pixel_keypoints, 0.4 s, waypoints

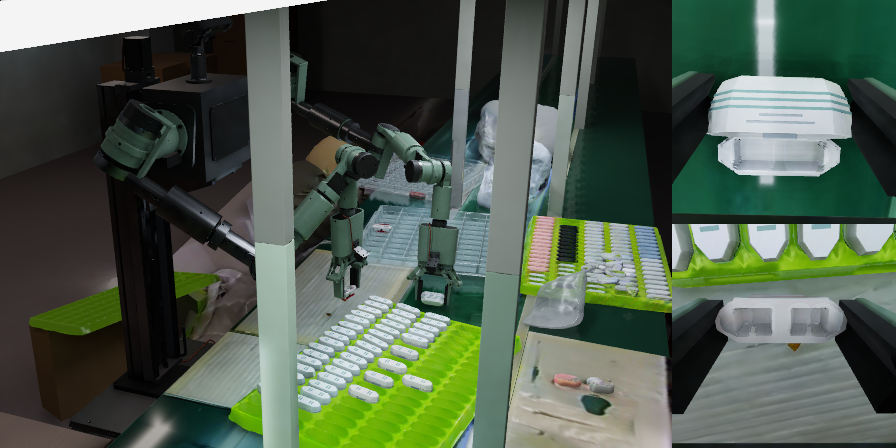R 27 158 1801, 0 94 34, -57 28 -77, 55. L 249 195 1909, -6 98 19, -93 -12 34, 63. Camera 846, 0 -94 -34

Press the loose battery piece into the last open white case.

R511527501519588500503603503 L585521499575588501600592491
